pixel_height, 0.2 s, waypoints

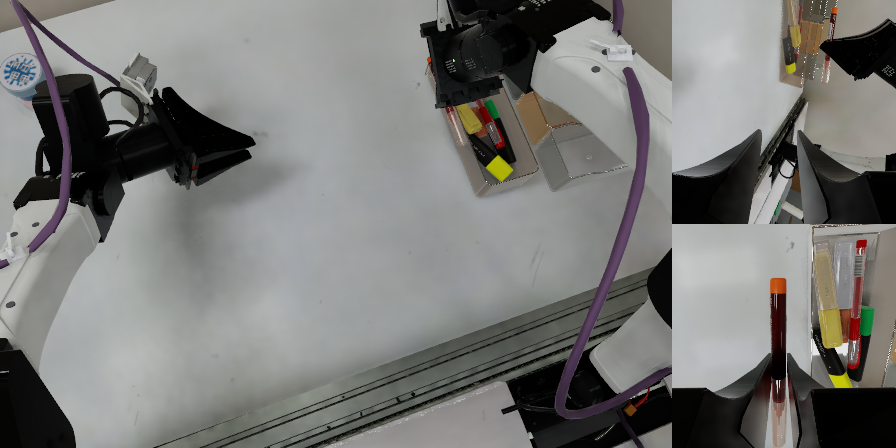R 147 637 349, -15 90 41, 96 4 27, 11. L -122 620 267, 78 37 50, 33 -93 17, 28. Camera 753, 0 97 25, 100 0 0

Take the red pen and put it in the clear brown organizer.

R477083122502500482489 L232146153504502500499
